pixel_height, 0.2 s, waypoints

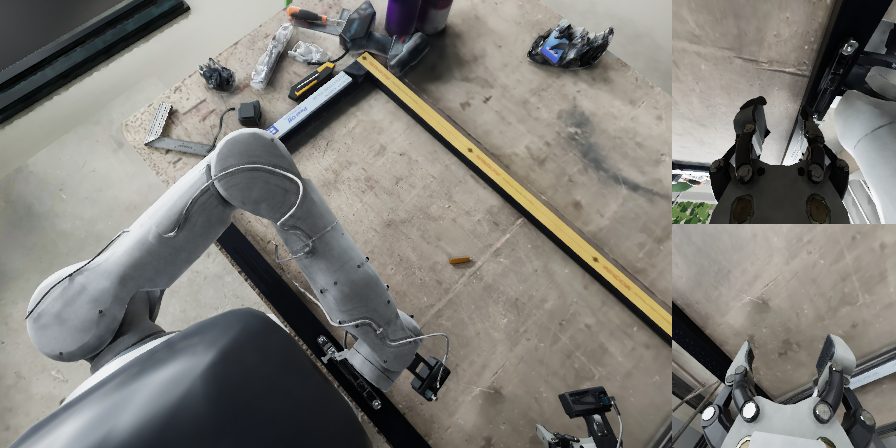R 428 805 -144, -6 92 38, 99 0 15, 90. L 89 833 -8, 7 100 -2, -62 2 -78, 42. Camera 945, 0 95 30, 100 0 0

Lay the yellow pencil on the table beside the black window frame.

R563425140501499501499 L391337114499489497501
